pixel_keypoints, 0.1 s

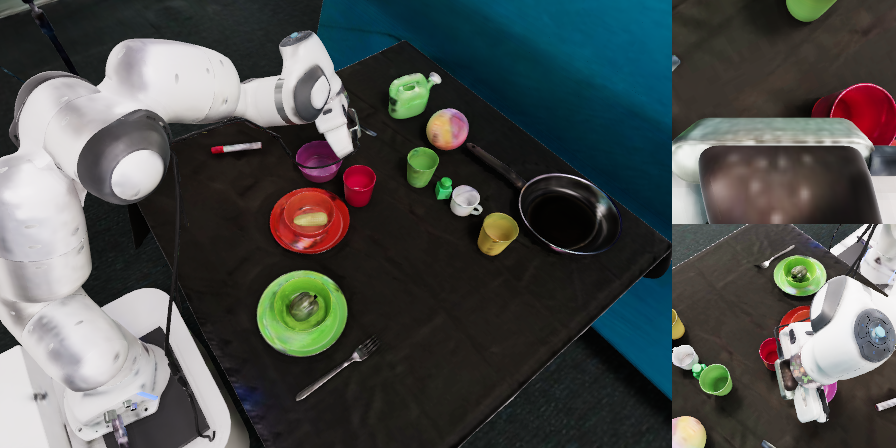R 30 -198 1014, 39 58 71, 10 74 -66, 41. Camera 860, 0 -54 -84

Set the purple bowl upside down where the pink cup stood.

R471318521498360515501384510
